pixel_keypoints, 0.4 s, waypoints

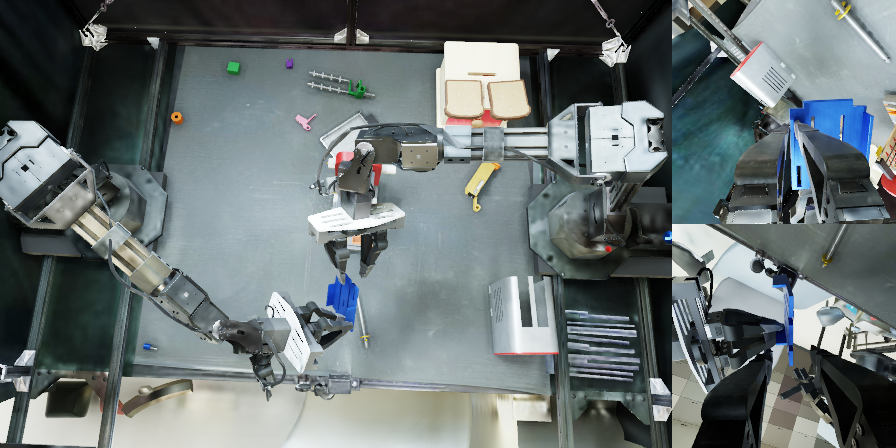R 27 82 823, -8 86 50, 90 -15 41, 32. L 17 166 844, 83 10 54, -44 -47 76, 3. Camera 1035, -1 -26 -97

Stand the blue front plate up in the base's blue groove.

R524492509501592507531581510 L446650500508644498512655502
